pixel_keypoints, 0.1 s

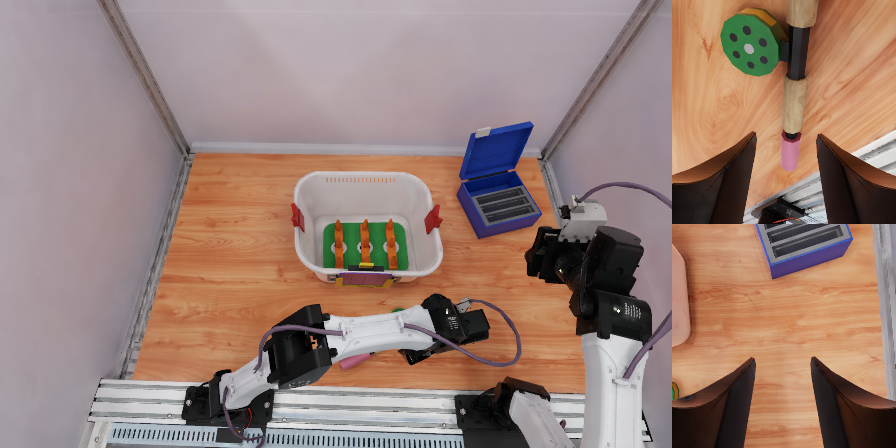R 413 63 781, 6 -41 91, 100 5 -4, 44. L 144 259 883, -3 23 97, 42 89 -19, 47. Camera 970, -1 -51 -86

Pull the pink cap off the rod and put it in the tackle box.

R733596500689545500718548500 L571680512563700508550653509
